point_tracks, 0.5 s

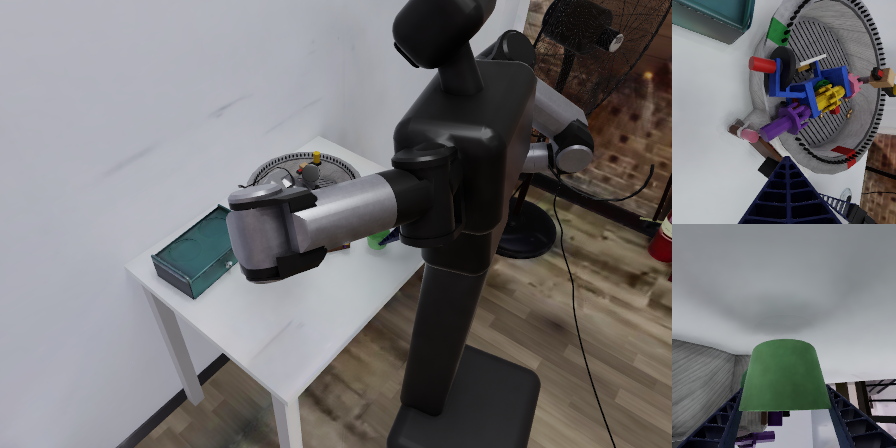R 114 28 1385, -68 64 35, 30 69 -66, 66. L -94 -18 1257, -10 10 99, 33 -94 12, 0. Camera 1044, 1 -72 -70
0: (410.2, 205.6, 1.343)
1: (372.4, 223.5, 1.414)
2: (383.5, 245.5, 1.357)
10: (299.0, 210.8, 1.138)
11: (299.2, 213.0, 1.258)
12: (296.5, 220.5, 1.256)

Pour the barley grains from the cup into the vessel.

0: (409.6, 210.7, 1.354)
1: (374.7, 233.4, 1.411)
2: (380.5, 244.9, 1.382)
10: (299.0, 210.8, 1.138)
11: (299.2, 212.9, 1.258)
12: (296.4, 220.4, 1.256)
